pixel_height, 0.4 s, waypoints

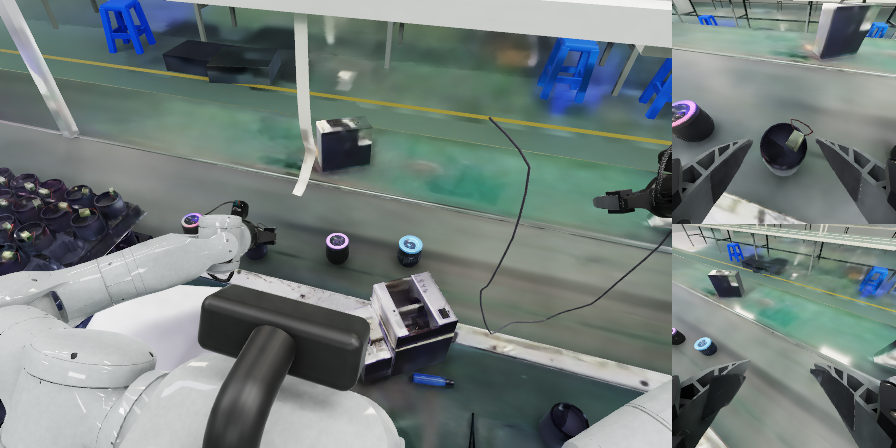R 537 489 593, -17 64 75, 97 0 23, 78. L -209 697 717, 3 64 76, 100 0 -4, 78. Camera 774, 0 68 73, 100 0 0

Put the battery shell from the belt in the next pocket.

R618201284500500500501 L253235068500500500501
